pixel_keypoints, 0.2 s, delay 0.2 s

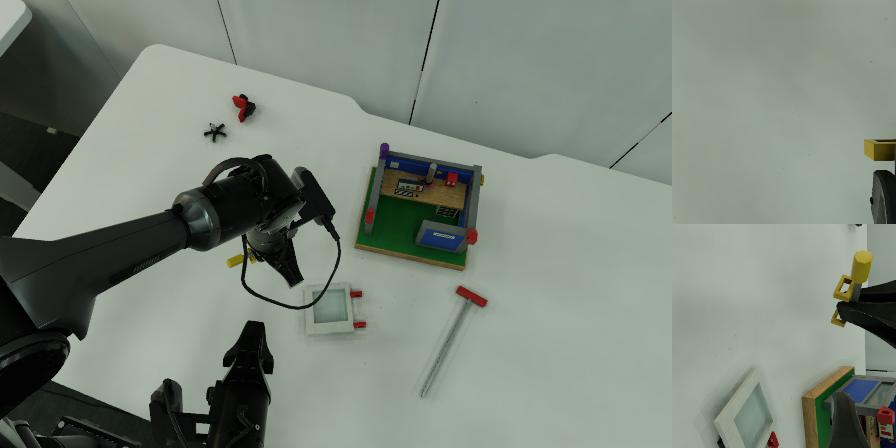R -105 148 541, -2 -58 82, 18 -81 -56, 34. L -106 35 663, -15 31 94, 52 83 -18, 6. Camera 733, 0 -40 -92

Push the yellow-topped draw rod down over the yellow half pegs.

R365857500377734499368691492 L408523473425579469416564471
